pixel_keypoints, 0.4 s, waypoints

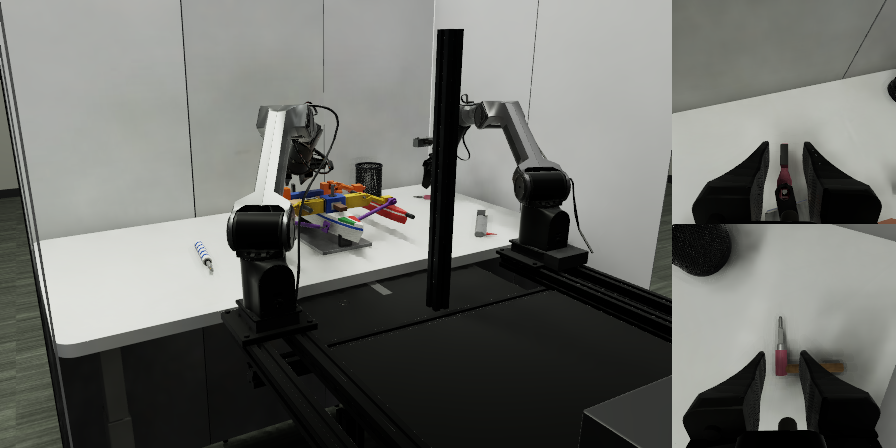R 279 -122 1758, -33 82 47, 66 -16 73, 28. L -111 -117 1554, -19 45 87, 96 -8 25, 28. Camera 453, -1 -96 -29

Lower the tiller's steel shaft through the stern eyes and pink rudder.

R605401507585455509593453505 L464397500468433501447435499
